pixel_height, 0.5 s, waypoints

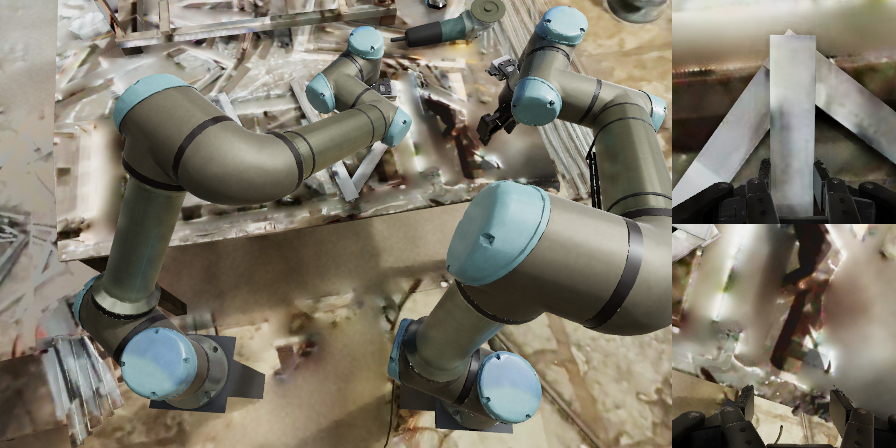R 379 841 576, 0 100 0, 89 0 46, 64. L 65 989 692, 0 100 0, 10 0 -100, 36. Camera 1017, 1 92 39, 100 -1 0

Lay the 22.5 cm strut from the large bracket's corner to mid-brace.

R496135176500500500499 L357130028500499500514
